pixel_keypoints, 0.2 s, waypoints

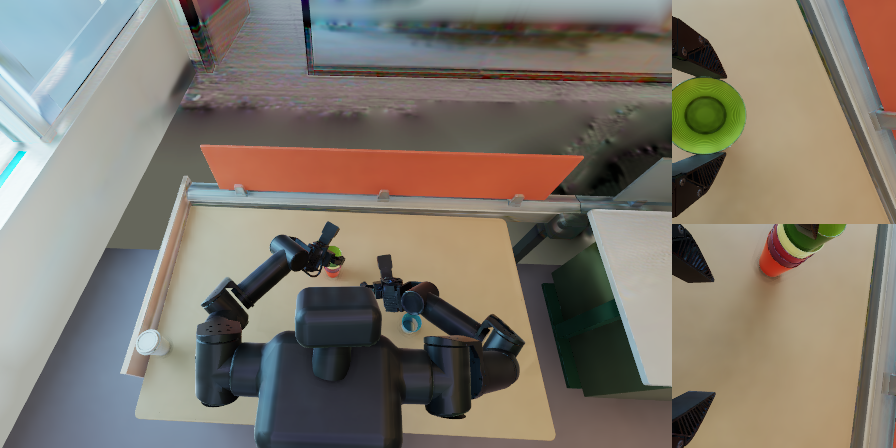R 164 226 1378, -6 -1 100, 99 -12 6, 103. L -12 120 1423, 28 5 96, 84 47 -27, 76. Camera 1481, -1 -49 -87

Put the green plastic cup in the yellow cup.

R548595500527589500556583500 L489548506506554506489539504
